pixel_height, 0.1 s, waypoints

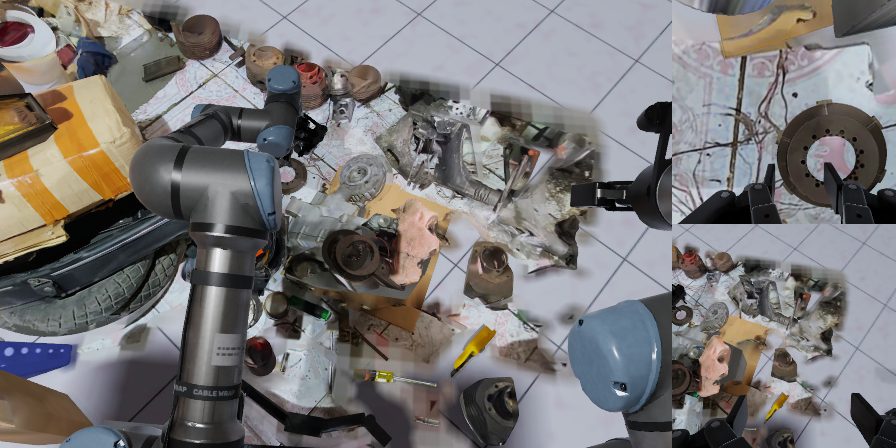R 366 614 332, 6 90 44, 100 -3 -7, 87. L -105 1233 794, 0 100 0, -57 0 -83, 45. Camera 1280, 1 90 43, 100 -1 0

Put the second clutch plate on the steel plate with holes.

L306156116500491499499
